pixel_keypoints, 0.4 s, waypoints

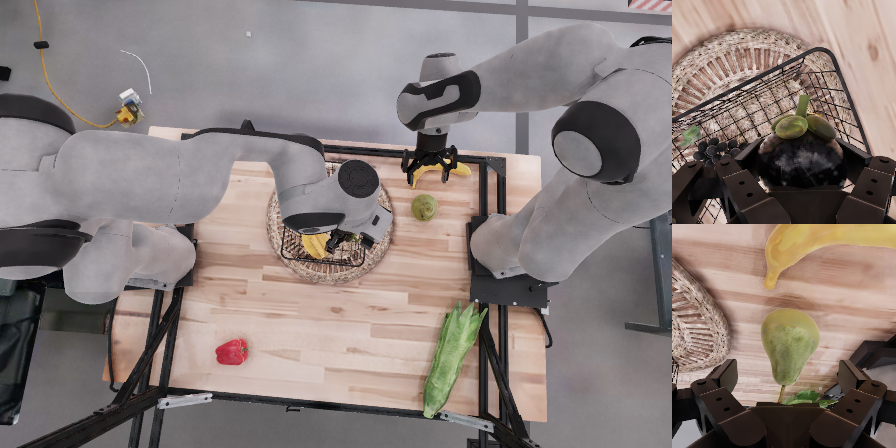R 252 -118 1068, 5 79 60, 100 -8 3, 85. L 16 17 945, -6 28 96, -49 83 -27, 54. Camera 1130, 0 -20 -98

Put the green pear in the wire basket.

R592409541571467539606462538 L508499606502527599508512587
